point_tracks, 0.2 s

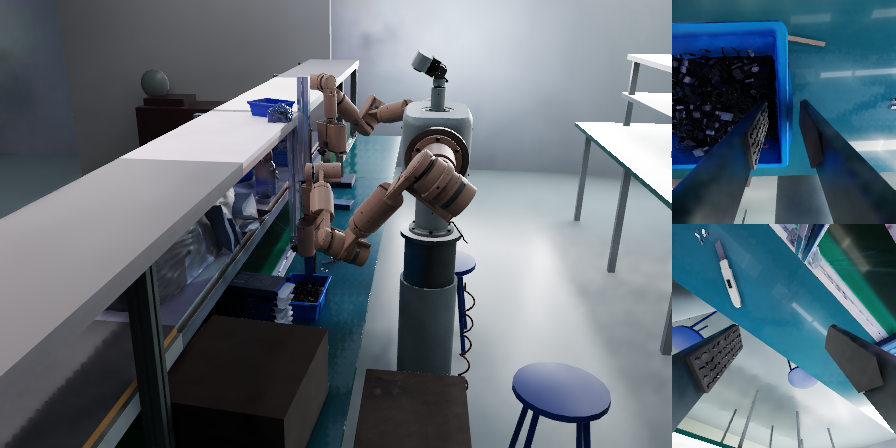R -9 -194 2295, 5 95 32, -52 -25 82, 82. L -79 156 1925, 0 94 34, 19 -33 92, 29. Camera 873, 0 -94 -34
0: (332.0, 139.8, 2.256)
1: (340.8, 174.3, 2.253)
2: (326.7, 169.3, 2.336)
10: (310.1, 238.2, 1.885)
11: (312.5, 271.0, 1.948)
12: (308.8, 277.4, 1.902)

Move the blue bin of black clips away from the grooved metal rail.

0: (332.0, 139.8, 2.256)
1: (340.8, 174.3, 2.253)
2: (326.6, 169.3, 2.336)
10: (310.2, 238.1, 1.885)
11: (312.6, 270.9, 1.948)
12: (309.0, 277.2, 1.904)
